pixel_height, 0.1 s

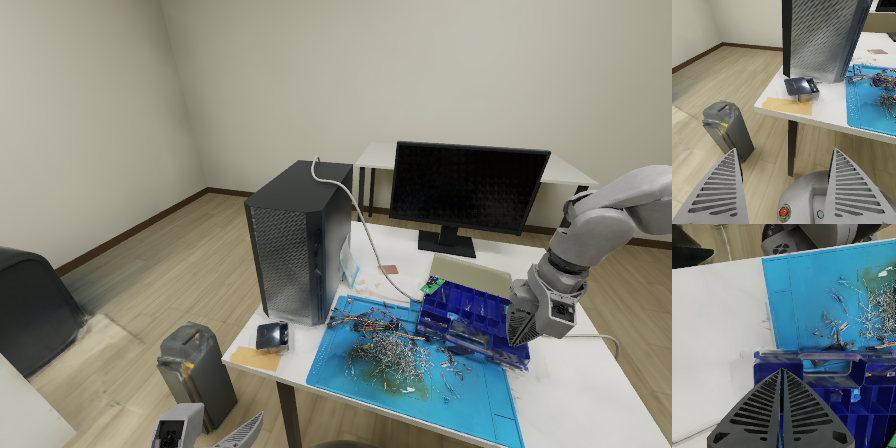R 407 539 410, 0 99 12, -90 -5 43, 1. L -209 574 261, -2 65 76, 100 1 2, 119. Base. Camera 641, 0 50 87, 100 0 0

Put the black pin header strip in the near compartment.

R517339101499501500499 L226420067500500500500 B500500500
